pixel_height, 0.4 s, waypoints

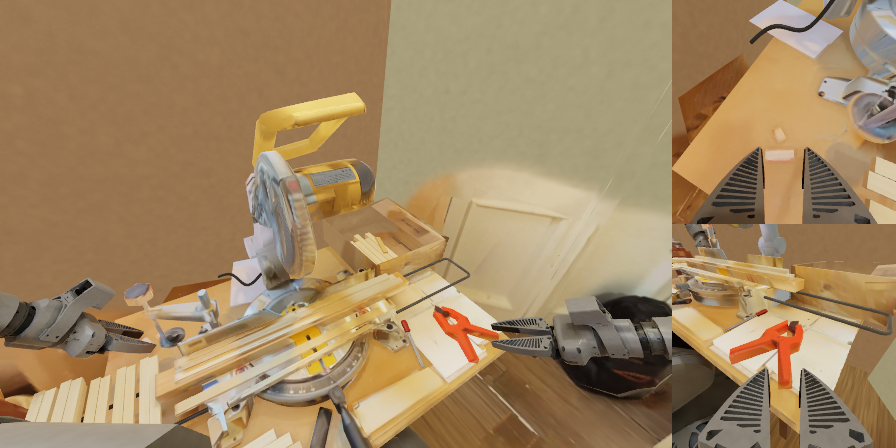R 400 598 407, -77 52 37, 43 -1 90, 42. L -474 602 396, 28 87 41, 82 0 -57, 53. Base. Camera 636, 0 55 84, 100 0 0

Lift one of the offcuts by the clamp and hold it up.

R498335038500500500502 L142341032501499499501 B500500500
